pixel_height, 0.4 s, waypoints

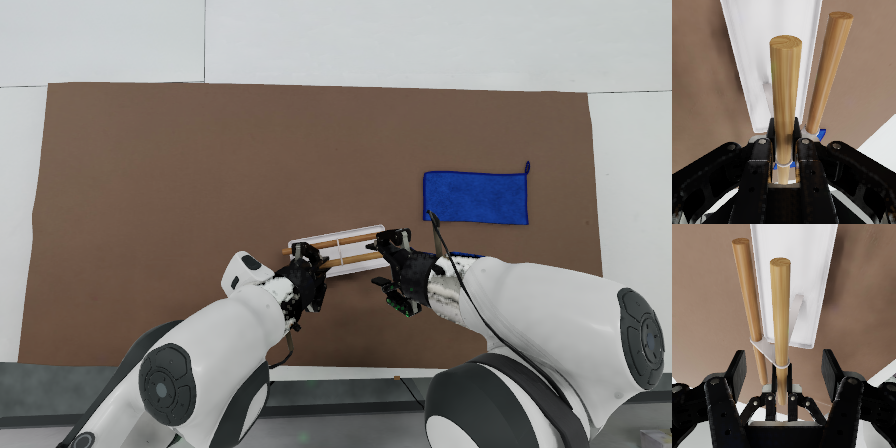R 76 509 -31, -46 88 12, 17 21 -96, 65. L -21 554 -35, 38 89 26, -18 -20 96, 16. Camera 752, 1 100 9, 100 -1 0

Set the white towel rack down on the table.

R362258210499500501499 L324264198500500500484
